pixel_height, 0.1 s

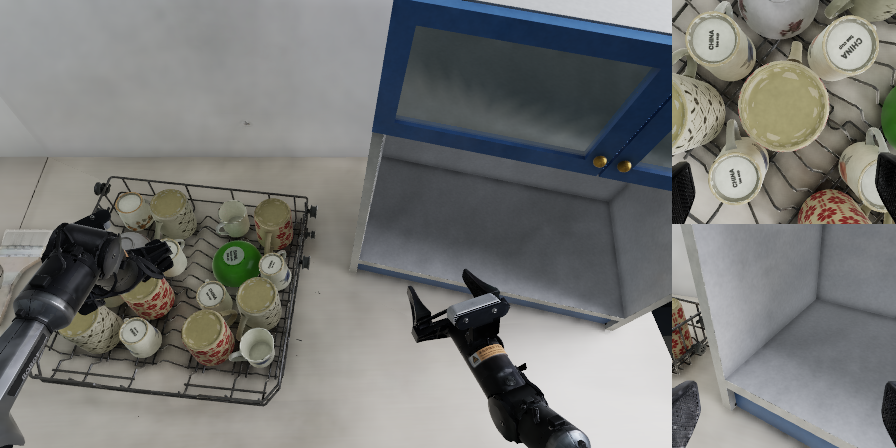R 209 673 291, -31 24 92, 95 1 31, 100. L -318 684 295, -16 96 24, 81 0 58, 100. Camera 871, 4 85 52, 100 -4 0

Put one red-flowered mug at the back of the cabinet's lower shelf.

R438281199501500500500 L130280175499498500500
